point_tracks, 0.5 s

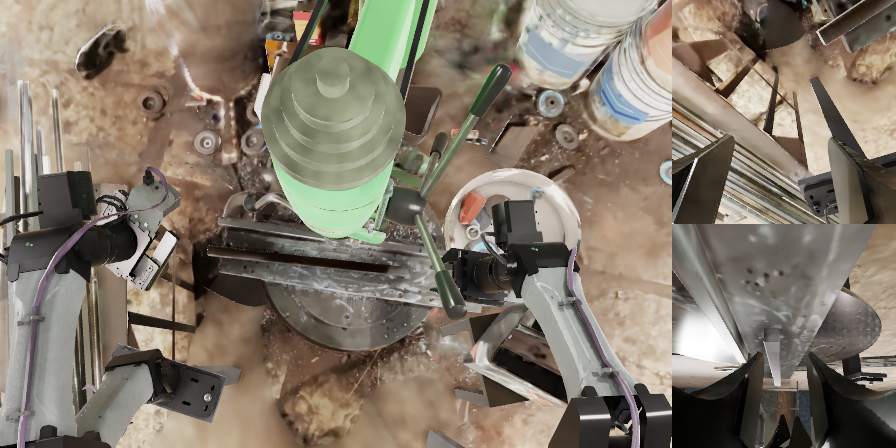R 184 97 906, -31 20 93, -9 97 -24, 34. L -314 48 849, 26 -7 96, 78 61 -17, 75. Camera 965, 0 -26 -96
0: (478.1, 270.5, 0.795)
1: (440.2, 263.5, 0.913)
2: (438.8, 293.9, 0.900)
10: (95.0, 263.4, 0.734)
11: (167.5, 270.9, 0.841)
12: (126.6, 235.5, 0.858)

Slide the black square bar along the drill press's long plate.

0: (465.8, 263.9, 0.808)
1: (429.1, 255.2, 0.925)
2: (427.1, 285.1, 0.914)
10: (95.0, 263.3, 0.734)
11: (167.7, 271.0, 0.841)
12: (126.6, 235.3, 0.858)
